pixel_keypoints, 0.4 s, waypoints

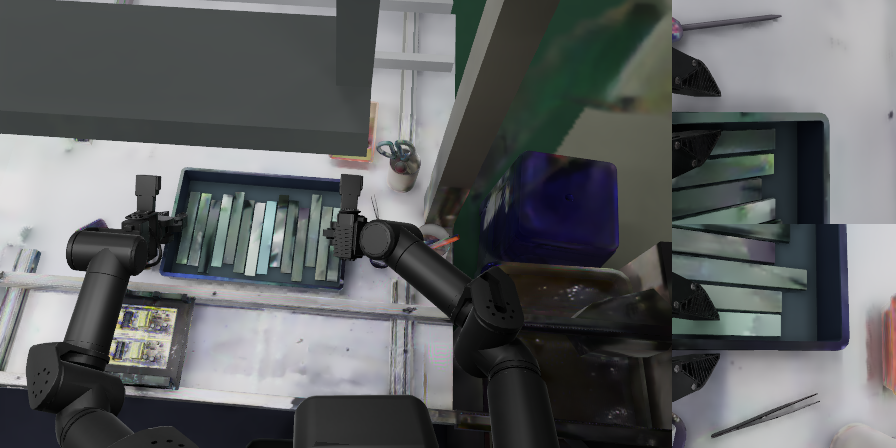R 22 25 1347, -5 2 100, 100 8 5, 32. L -390 -16 1360, 4 -20 98, 100 8 -3, 33. Camera 1281, 0 -39 -92

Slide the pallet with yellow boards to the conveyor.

R513515476496514478522517478 L316508475347494477322490478
